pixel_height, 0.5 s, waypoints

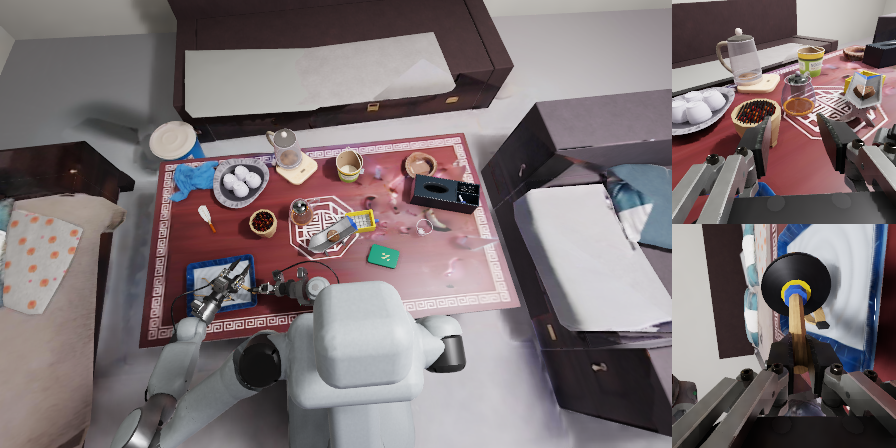R -347 1306 231, -94 34 1, 34 94 3, 14. L -353 1192 315, 45 26 85, 88 0 -47, 39. Camera 1411, 0 93 37, 100 0 0

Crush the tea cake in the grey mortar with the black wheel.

R252293071500500499486 L244263219500500500501
